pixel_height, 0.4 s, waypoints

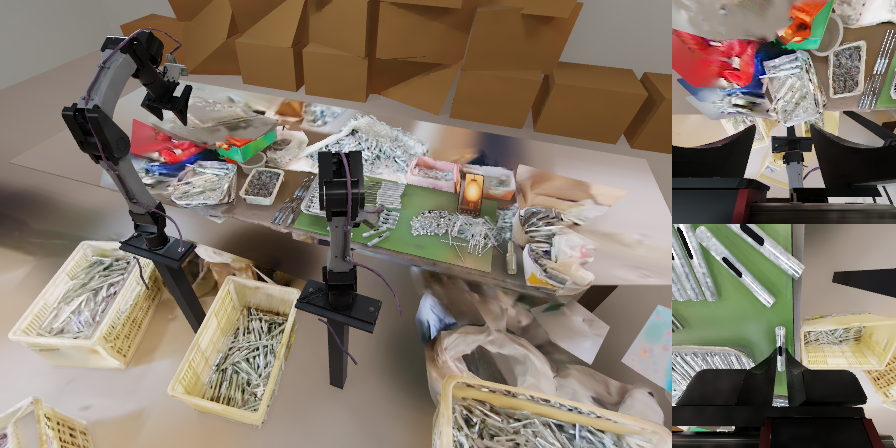R 19 814 786, 29 96 1, -36 11 -93, 12. L -519 542 1019, 14 89 43, 94 1 -33, 87. Camera 839, 0 71 71, 100 0 0

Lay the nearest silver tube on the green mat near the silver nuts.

R351217086505498500488 L173118296
